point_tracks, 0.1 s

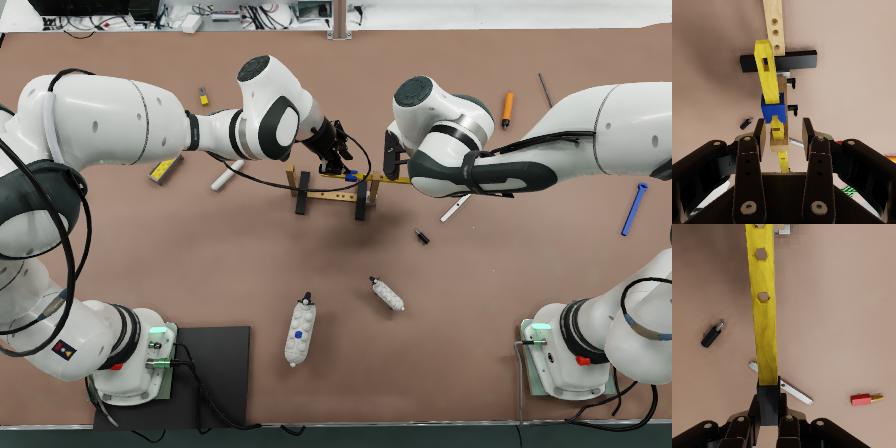R 247 -105 1000, 32 36 88, 9 -93 35, 18. L 26 -147 980, 49 36 79, 17 -93 32, 37. Camera 1055, 0 -34 -94
0: (429.0, 157.6, 0.895)
1: (434.6, 188.7, 0.993)
2: (434.7, 175.0, 1.007)
10: (321.2, 137.9, 0.884)
11: (348.4, 153.8, 0.989)
12: (344.7, 174.3, 0.971)

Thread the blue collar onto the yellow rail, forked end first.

0: (416.2, 156.1, 0.896)
1: (423.2, 184.2, 0.998)
2: (423.4, 176.9, 1.005)
10: (296.1, 122.4, 0.858)
11: (325.2, 143.7, 0.964)
12: (312.8, 165.5, 0.949)
